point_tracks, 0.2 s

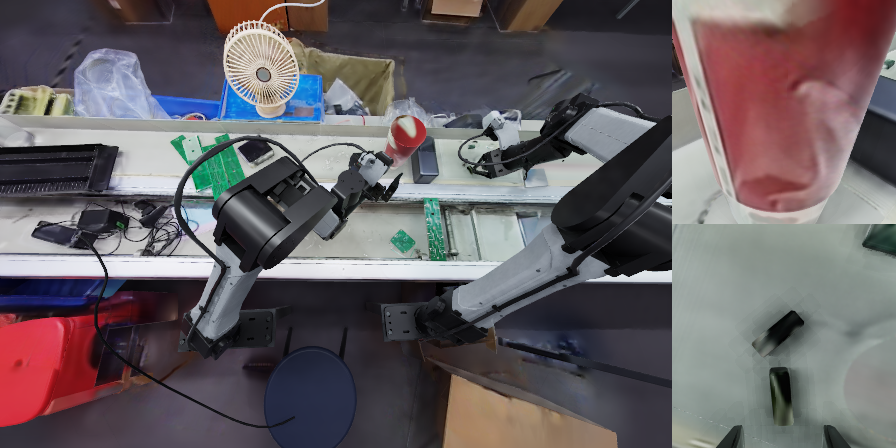R 409 -159 613, -17 -1 99, 93 -33 16, 31. L 133 -161 597, 67 -66 36, 74 65 -19, 98. Camera 559, 3 -32 -95
0: (524.6, 154.8, 0.495)
1: (473.5, 170.2, 0.609)
2: (488.5, 165.0, 0.617)
10: (356.8, 191.9, 0.555)
11: (401.5, 178.6, 0.586)
12: (367.9, 152.9, 0.608)

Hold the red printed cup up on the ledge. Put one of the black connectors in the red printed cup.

0: (520.5, 153.3, 0.503)
1: (471.0, 169.6, 0.618)
2: (486.1, 163.4, 0.626)
10: (362.4, 186.0, 0.553)
11: (408.2, 170.9, 0.576)
12: (373.8, 145.2, 0.599)
